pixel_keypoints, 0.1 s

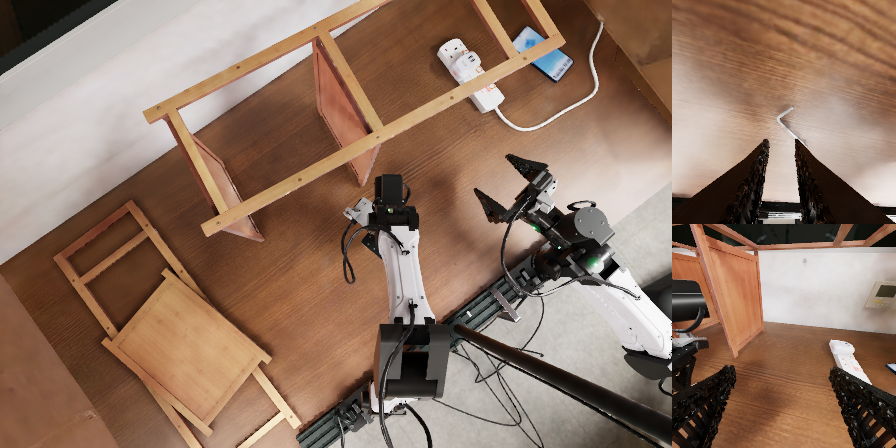R 329 -100 801, -71 -68 16, 70 -71 6, 94. L 119 33 922, 9 15 98, 64 -77 6, 29. Camera 950, 1 -11 -99

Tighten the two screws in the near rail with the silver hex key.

R704487500 L550508491553499494546534492
